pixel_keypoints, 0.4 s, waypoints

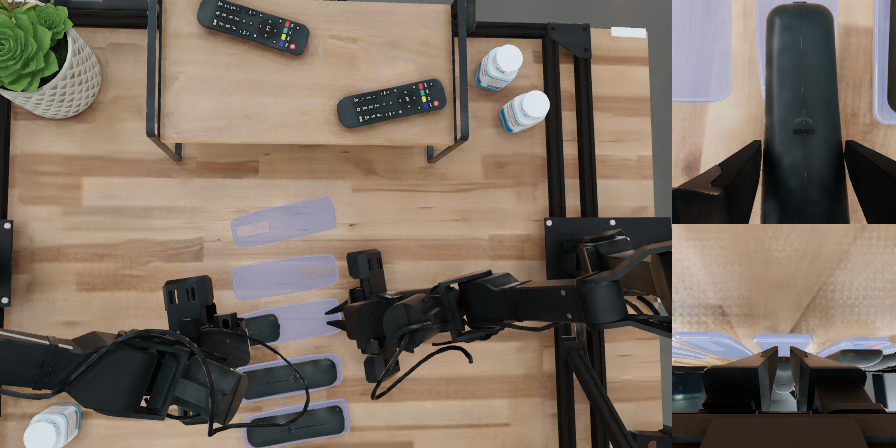R -4 143 828, -82 17 55, 16 99 -6, 10. L -171 166 775, 20 4 98, 15 99 -6, 42. Camera 851, 9 -8 -99

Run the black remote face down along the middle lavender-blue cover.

R566630501497626502499651503 L374689503407675506405655502
